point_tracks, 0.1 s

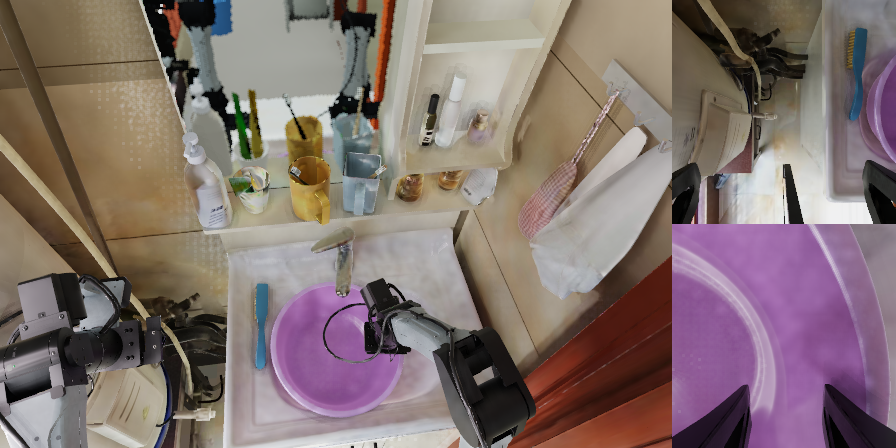R 113 288 995, -1 43 90, 100 1 1, 44. L -337 191 672, -6 17 98, 99 -13 8, 98. Camera 958, 0 -61 -79
0: (389.4, 333.8, 0.887)
1: (369.7, 343.4, 0.995)
2: (396.4, 343.7, 0.995)
10: (90.1, 351.0, 0.554)
11: (166.1, 335.8, 0.677)
12: (91.4, 346.6, 0.668)

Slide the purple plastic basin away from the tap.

0: (400.0, 331.5, 0.888)
1: (380.0, 340.7, 0.997)
2: (406.0, 340.6, 0.997)
